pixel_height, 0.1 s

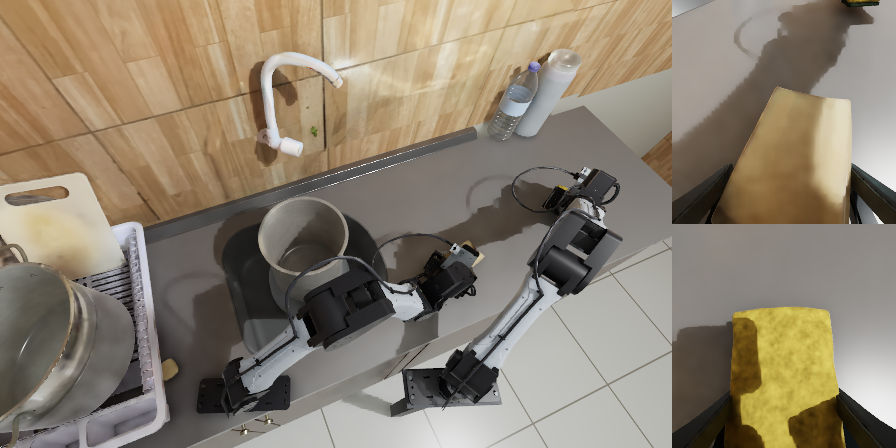R 665 870 581, 38 73 57, 82 2 -57, 58. L 324 866 394, 56 46 69, 78 0 -63, 70. Camera 901, 1 86 51, 100 -1 0

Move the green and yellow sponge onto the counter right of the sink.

R562208016500504498523 L455265020500502501528
